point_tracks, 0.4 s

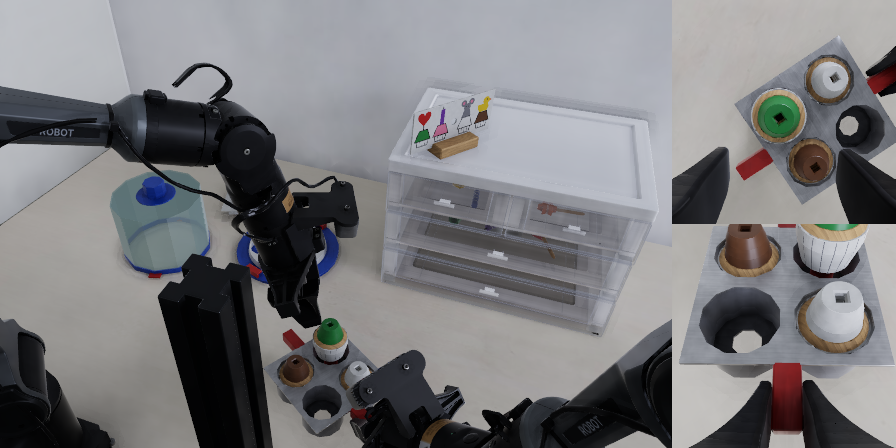R 36 228 647, -47 12 88, 79 -38 48, 15. L -30 85 657, 29 75 60, 5 62 -79, 56. Camera 657, 0 -78 -62
0: (431.7, 446.7, 0.542)
1: (355.2, 431.4, 0.639)
2: (378.6, 414.6, 0.655)
10: (273.6, 219.7, 0.585)
11: (310.4, 321.7, 0.627)
12: (309.6, 274.7, 0.687)

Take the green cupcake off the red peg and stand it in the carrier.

0: (431.7, 446.7, 0.542)
1: (360.3, 427.7, 0.642)
2: (373.7, 418.1, 0.652)
10: (288.6, 248.5, 0.614)
11: (324.0, 344.3, 0.655)
12: (322.5, 296.6, 0.716)
